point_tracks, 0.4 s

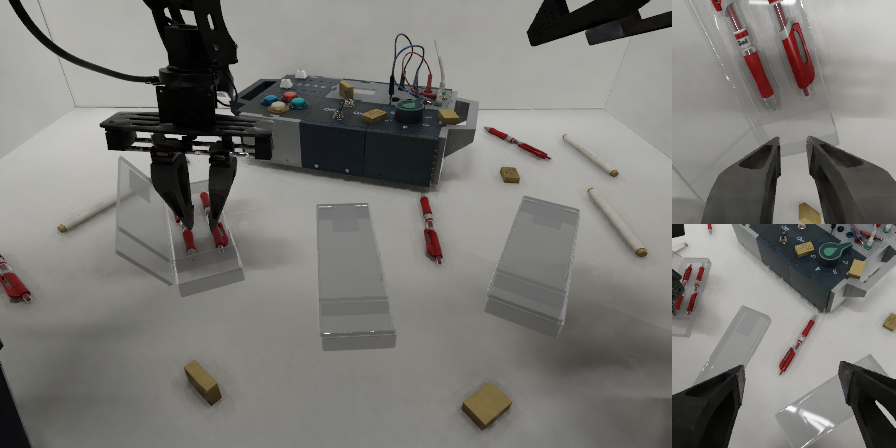R 174 -141 289, -41 21 89, 87 -22 45, 68. L -142 -11 421, -9 87 49, 100 5 8, 17. Camera 312, 0 -81 -59
0: (826.0, -142.0, 0.182)
1: (537.7, 27.6, 0.269)
2: (610.9, 28.0, 0.309)
10: (190.1, 96.9, 0.362)
11: (218.4, 214.5, 0.423)
12: (182.7, 212.6, 0.419)

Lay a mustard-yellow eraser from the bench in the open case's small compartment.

0: (826.1, -142.2, 0.182)
1: (537.7, 27.2, 0.269)
2: (610.9, 27.7, 0.309)
10: (194.6, 100.1, 0.321)
11: (232.3, 238.7, 0.371)
12: (162.3, 224.5, 0.377)
